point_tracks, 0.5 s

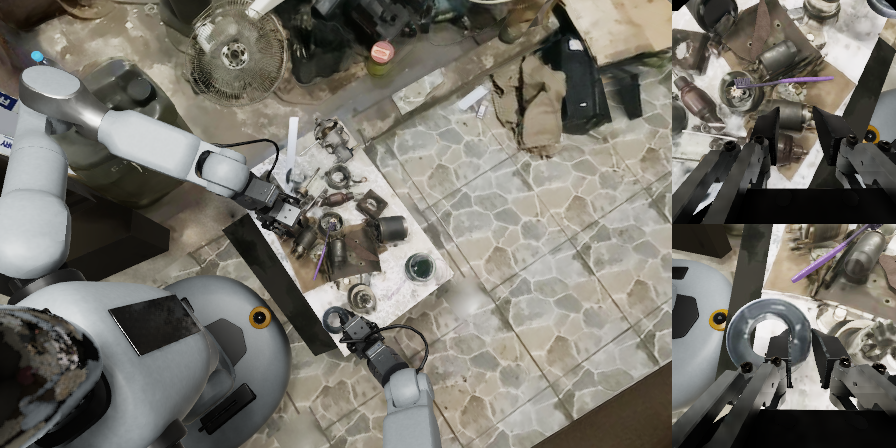R 20 237 1178, -46 -40 79, 78 -61 14, 20. L -99 19 1159, 45 45 77, -46 86 -23, 32. Camera 1288, 2 -21 -98
0: (366.8, 342.0, 1.083)
1: (337.6, 318.9, 1.175)
2: (349.3, 309.3, 1.181)
10: (271.5, 209.6, 1.067)
11: (292.8, 240.2, 1.153)
12: (302.4, 222.7, 1.165)

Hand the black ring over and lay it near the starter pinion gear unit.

0: (380.6, 356.1, 1.142)
1: (354.5, 331.1, 1.237)
2: (361.3, 325.6, 1.240)
10: (270.9, 203.8, 1.083)
11: (297.8, 225.4, 1.179)
12: (297.9, 206.1, 1.193)
